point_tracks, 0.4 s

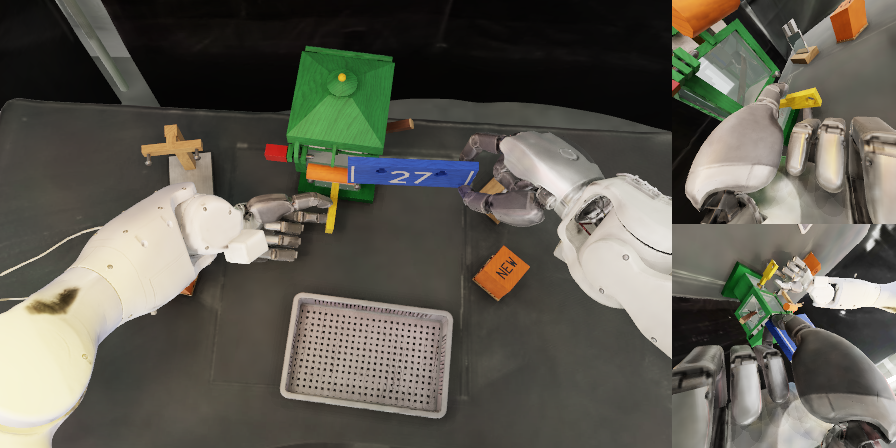R 154 -52 752, -60 14 79, -13 96 -26, 8, tips -42 -85 194, -42 -100 193, -25 -77 96, -5 -80 91, 13 -87 82. L -16 -16 931, 99 -9 6, -1 43 90, 42, tips -48 70 197, -47 121 198, -25 77 98, -4 79 93, 14 85 83. Camera 950, 0 -30 -95
0: (546.7, 160.0, 0.657)
1: (462.8, 170.7, 0.755)
2: (460.9, 192.1, 0.748)
3: (-0.042, -0.085, 0.194)
4: (-0.042, -0.100, 0.193)
5: (-0.025, -0.077, 0.096)
6: (-0.005, -0.080, 0.091)
7: (0.013, -0.087, 0.082)
10: (246.4, 220.6, 0.924)
11: (325.6, 222.2, 0.959)
12: (325.5, 204.0, 0.903)
13: (-0.048, 0.070, 0.197)
14: (-0.047, 0.121, 0.198)
15: (-0.025, 0.077, 0.098)
16: (-0.004, 0.079, 0.093)
17: (0.014, 0.085, 0.083)

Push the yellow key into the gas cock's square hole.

0: (546.7, 159.9, 0.657)
1: (462.5, 173.7, 0.754)
2: (461.2, 189.0, 0.749)
4: (-0.041, -0.100, 0.193)
10: (242.4, 223.0, 0.921)
11: (322.0, 225.0, 0.957)
12: (321.7, 206.1, 0.899)
13: (-0.048, 0.071, 0.197)
14: (-0.047, 0.120, 0.197)
